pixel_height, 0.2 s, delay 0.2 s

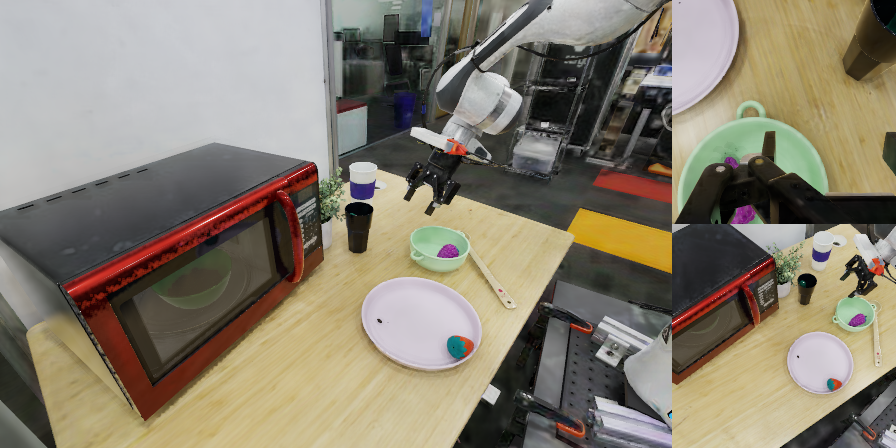R 209 412 743, -48 85 -24, -49 -3 87, 79. Camera 554, 0 53 85, 100 0 0

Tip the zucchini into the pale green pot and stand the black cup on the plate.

R394202141481506534506
